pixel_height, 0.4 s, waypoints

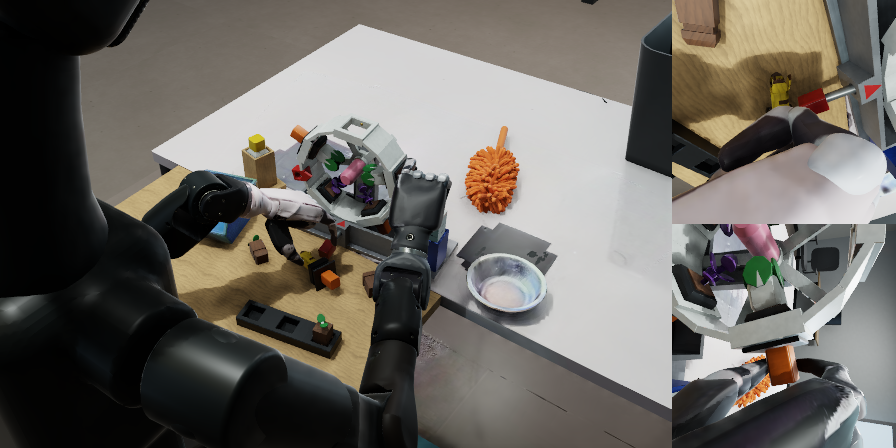R 116 665 886, 3 26 97, 9 -96 25, 19, tips -14 91 166, -12 129 173, -20 99 121, -39 101 117, -57 106 111. L -46 766 814, 32 93 -20, 83 -17 54, 56, tips 7 90 166, 6 163 176, 24 114 117, 31 107 108, 55 106 110. Camera 834, -1 65 76, 100 2 0

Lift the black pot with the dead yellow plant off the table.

R413176169501500500525t500494503i500507503 L317254063505500503505t500500500i500500500
